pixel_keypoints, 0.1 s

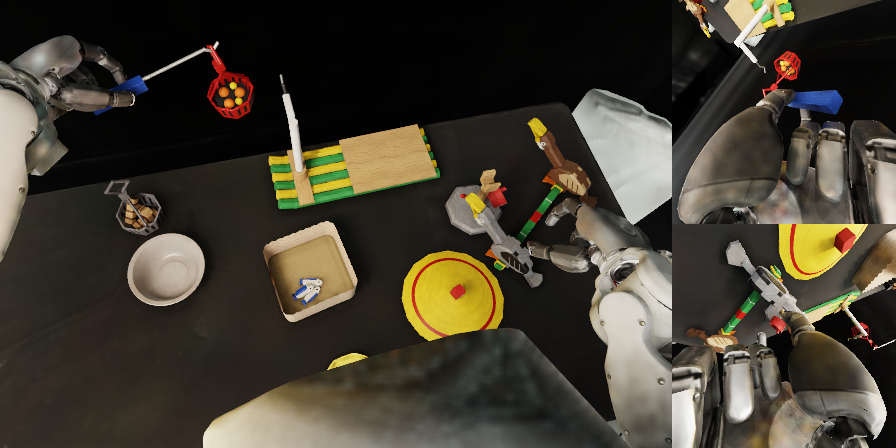R 332 19 746, -29 11 95, -68 68 -28, 42, tips -58 -64 202, -54 -116 202, -28 -75 100, -8 -78 94, 10 -86 82. L -295 -192 664, 47 6 88, -57 -74 36, 16, tips -44 83 193, -43 108 193, -26 77 97, -6 80 93, 13 86 84. Camera 788, 0 -42 -91

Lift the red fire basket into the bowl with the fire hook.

R770506500718497501695539499t500500500i500500500r500500500 L180325529268351516274365524i500500500l500500500
